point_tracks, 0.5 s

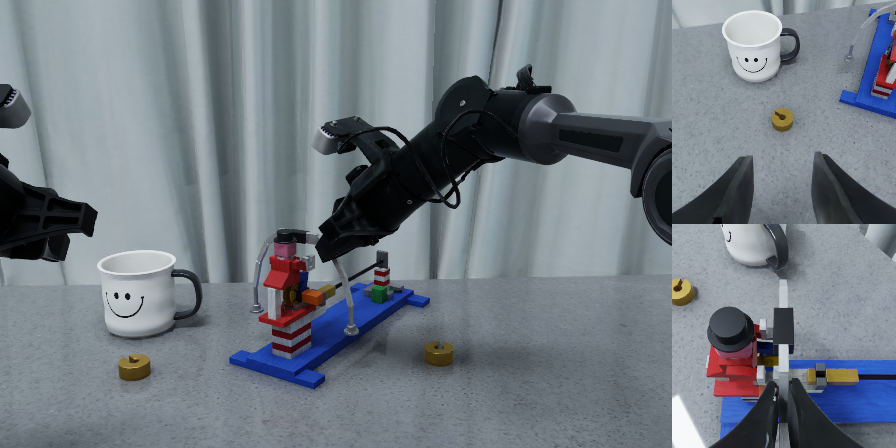R -8 23 775, -63 54 56, 53 -24 81, 5. L -246 16 584, 12 34 93, 99 5 -15, 32. Camera 369, 0 -96 -27
0: (403.7, 182.2, 0.708)
1: (322.6, 248.3, 0.765)
2: (334.8, 242.4, 0.785)
10: (-57.2, 187.1, 0.472)
11: (65.6, 245.1, 0.581)
12: (7.3, 241.7, 0.588)

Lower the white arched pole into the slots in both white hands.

0: (406.0, 183.3, 0.708)
1: (324.2, 246.4, 0.767)
2: (334.2, 241.8, 0.784)
10: (-57.1, 187.0, 0.472)
11: (65.8, 244.9, 0.580)
12: (7.5, 241.4, 0.588)
